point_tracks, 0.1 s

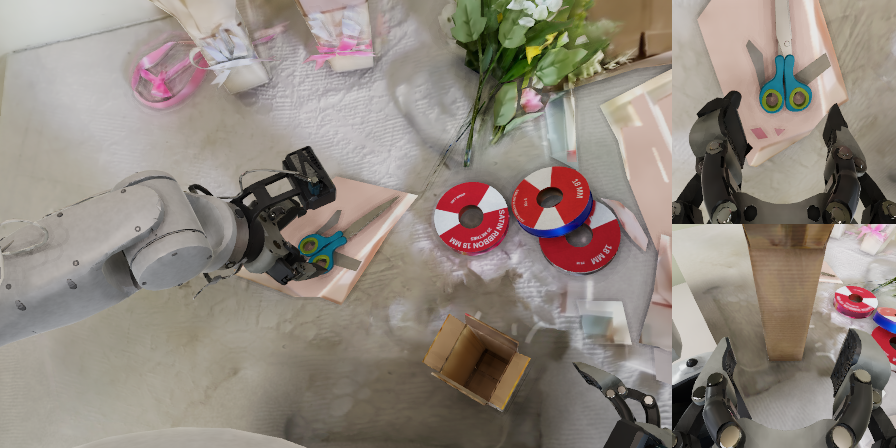R 210 180 674, -73 -39 56, 53 -85 9, 91. L -41 29 880, 54 9 84, 48 78 -39, 68. Camera 855, -30 -28 -91
0: (674.4, 482.7, 0.607)
1: (522.7, 458.4, 0.669)
2: (579.3, 359.4, 0.679)
10: (241.9, 239.9, 0.780)
11: (319.7, 274.5, 0.863)
12: (287.9, 219.6, 0.897)

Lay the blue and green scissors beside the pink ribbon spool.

0: (674.4, 482.7, 0.607)
1: (522.5, 458.8, 0.669)
2: (579.4, 359.2, 0.679)
10: (244.7, 241.3, 0.786)
11: (321.7, 275.5, 0.869)
12: (290.3, 221.0, 0.903)
